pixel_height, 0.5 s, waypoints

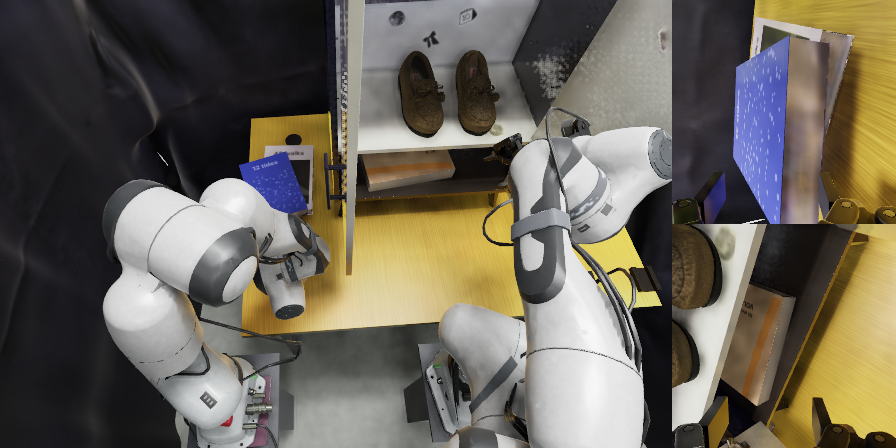R 334 707 504, -27 82 51, 38 57 -72, 62. L -208 1028 557, -23 39 89, 18 92 -35, 69. Camera 1118, -2 88 47, 100 2 0

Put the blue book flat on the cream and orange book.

R495172412500500500499 L281229059506506504501
